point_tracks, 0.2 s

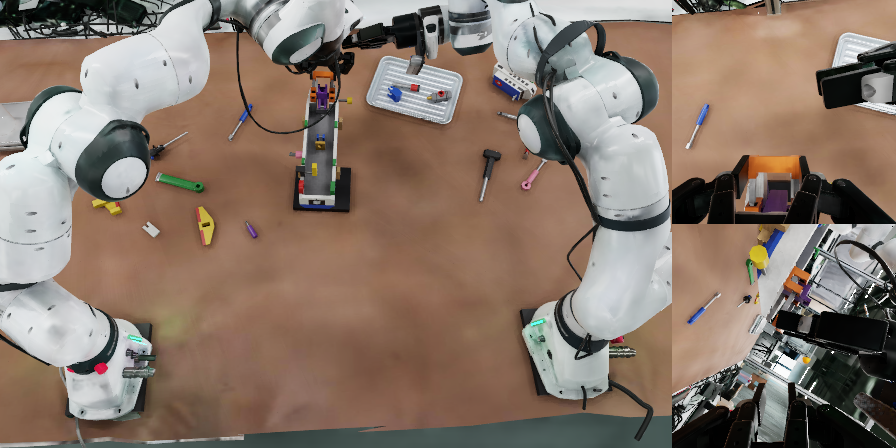R 25 -431 1219, -98 17 6, -4 10 -99, 26. L -30 -354 1218, -2 17 99, 100 5 1, 52. Camera 1221, 0 -43 -90
0: (396.6, 32.6, 1.212)
1: (346.7, 44.7, 1.242)
2: (346.2, 39.8, 1.197)
10: (322.8, 49.6, 1.100)
11: (338.4, 75.7, 1.219)
12: (308.2, 74.1, 1.218)

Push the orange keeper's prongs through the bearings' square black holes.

0: (396.6, 32.6, 1.212)
1: (346.7, 44.7, 1.242)
2: (346.2, 39.8, 1.196)
10: (323.2, 50.5, 1.099)
11: (330.7, 75.9, 1.218)
12: (317.2, 75.2, 1.217)
